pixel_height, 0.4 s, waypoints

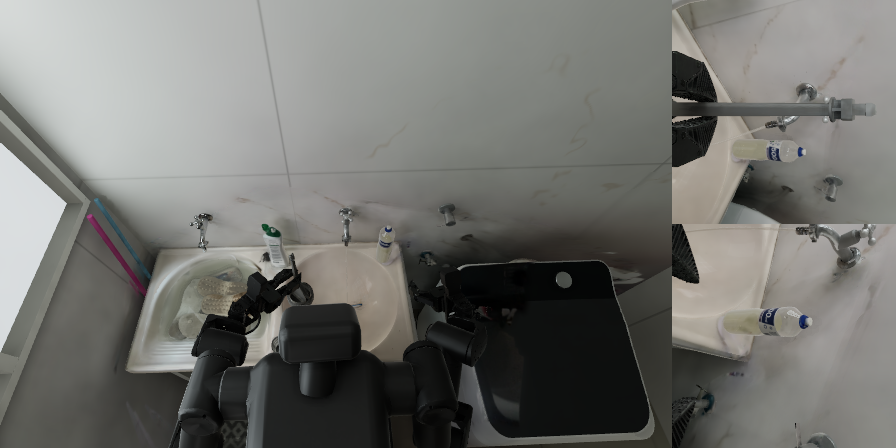R 289 1100 497, -23 57 79, 96 -2 29, 95. L -127 1080 490, 59 38 71, 77 0 -64, 13. Camera 1334, 0 85 53, 100 0 0

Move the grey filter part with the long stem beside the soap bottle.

L274258248501463500487
